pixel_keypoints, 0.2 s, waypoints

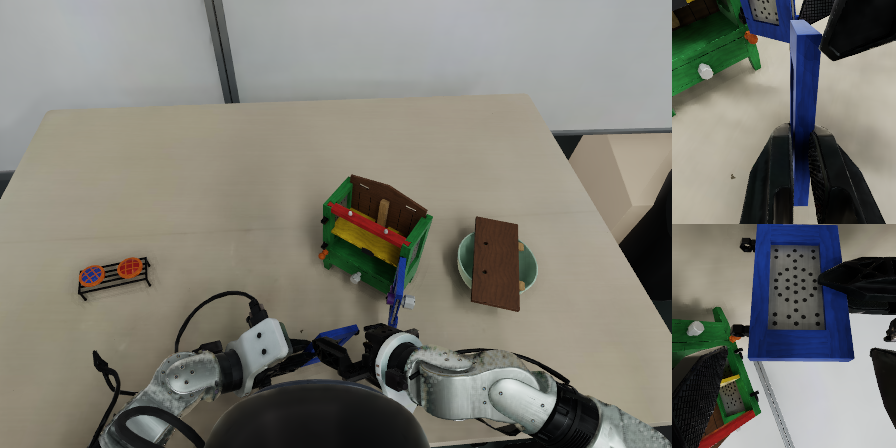R 13 145 573, -59 -6 81, -81 6 -58, 80. L -35 172 599, 82 -6 57, 38 79 -47, 9. Camera 671, 2 -63 -78

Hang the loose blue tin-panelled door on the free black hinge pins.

R590721469549663477484688469 L381693530469661519463642512
